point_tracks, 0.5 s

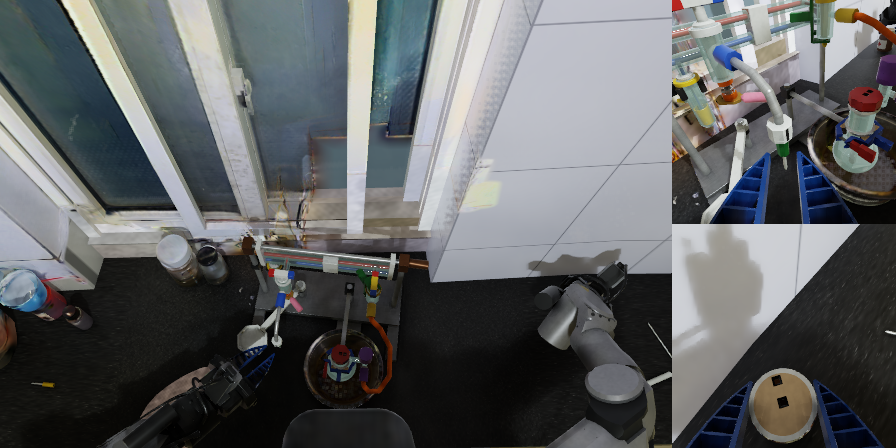R 613 165 1298, 56 -7 82, 63 69 -37, 48. L -148 274 1135, 68 -51 52, 70 66 -27, 21. Camera 1316, -2 -45 -89
0: (582.5, 302.2, 1.199)
1: (580.7, 282.5, 1.310)
2: (603.3, 303.3, 1.285)
10: (219.7, 393.0, 1.072)
11: (271.9, 361.8, 1.130)
12: (259.0, 347.6, 1.141)

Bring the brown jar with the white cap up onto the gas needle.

0: (591.6, 294.7, 1.160)
1: (596.8, 281.3, 1.263)
2: (605.2, 289.0, 1.254)
10: (219.7, 392.9, 1.072)
11: (272.0, 361.9, 1.130)
12: (258.8, 347.3, 1.141)
